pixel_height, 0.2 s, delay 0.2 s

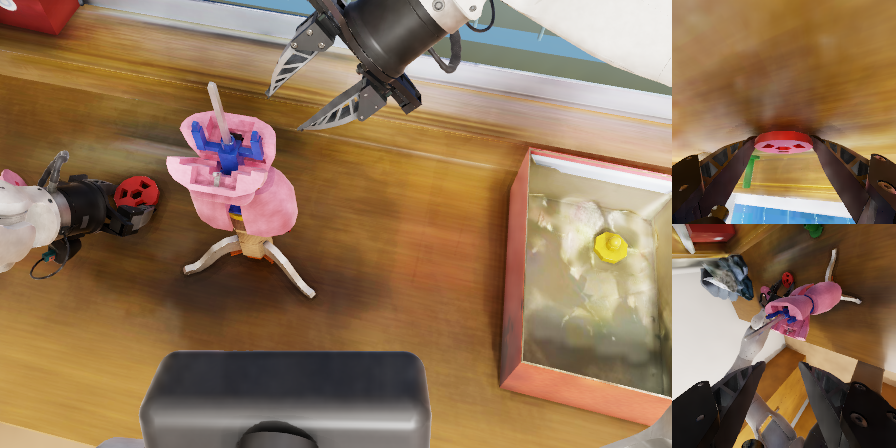R -45 463 389, -76 63 -19, 65 68 -35, 45. L -327 839 518, 38 71 59, -85 1 53, 68. Camera 854, -1 87 49, 100 1 0

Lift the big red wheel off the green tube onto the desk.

R293104392500500500501 L135197014500500500459
